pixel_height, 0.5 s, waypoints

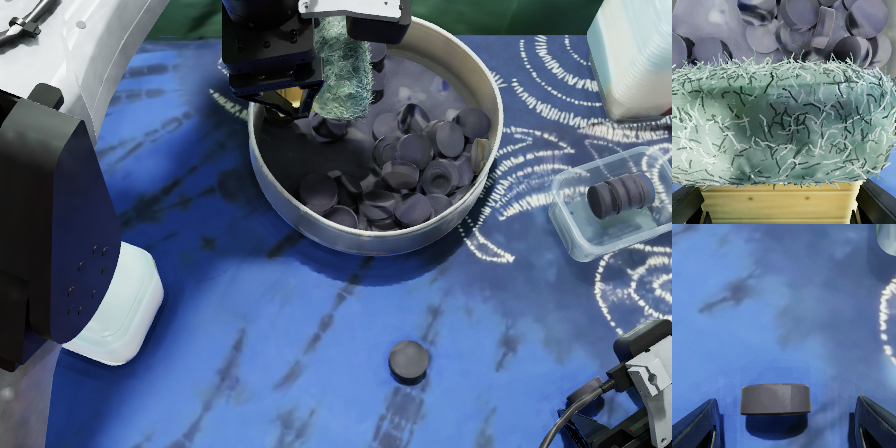R 260 691 155, -36 72 60, 85 -1 53, 68. L -3 562 389, 25 97 0, 5 -2 -100, 68. Camera 715, 5 91 41, 100 -5 0

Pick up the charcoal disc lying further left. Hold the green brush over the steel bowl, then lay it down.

R601400024501500501501 L296069153500500500460
